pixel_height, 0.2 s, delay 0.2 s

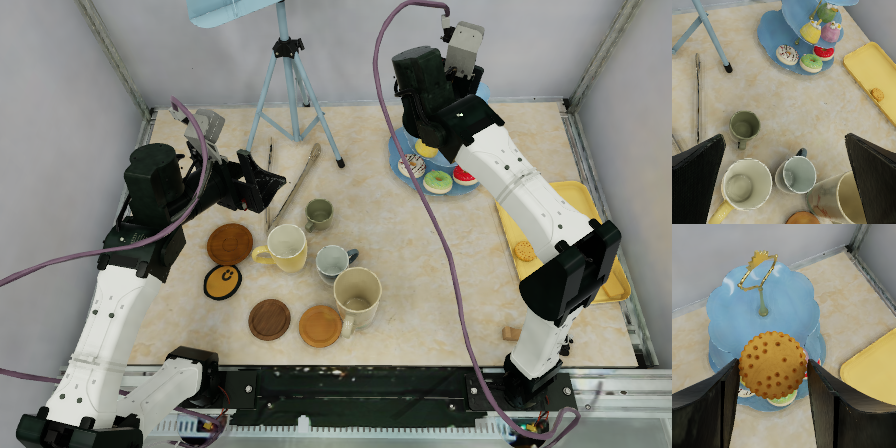R 188 618 617, 45 32 83, 88 -1 -47, 47. L -148 625 452, 63 25 74, 77 -37 -53, 89. Camera 950, -3 87 49, 100 4 0

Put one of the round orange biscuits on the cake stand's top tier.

R437079331500506500496 L262175325
